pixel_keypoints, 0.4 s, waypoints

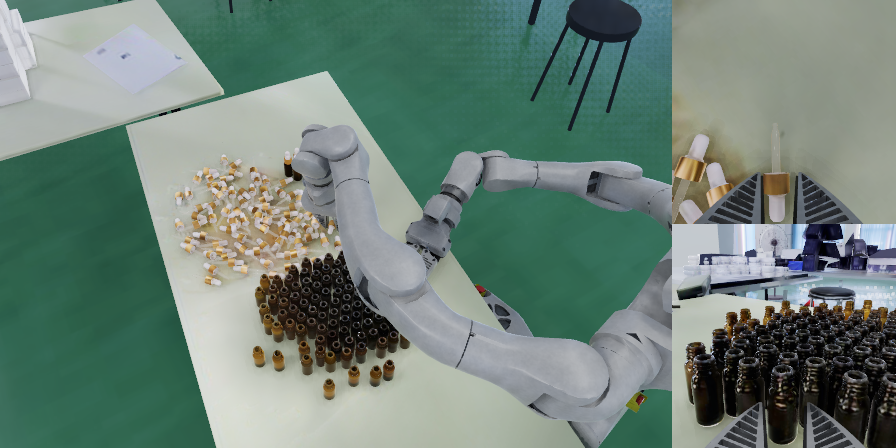R 137 140 1276, -52 79 -32, -85 -41 34, 28. L -8 0 1395, 9 41 91, 96 22 -19, 23. Camera 1096, 0 -64 -77

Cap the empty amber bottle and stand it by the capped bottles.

R587532498573607498551590499 L492468501507505500487498501
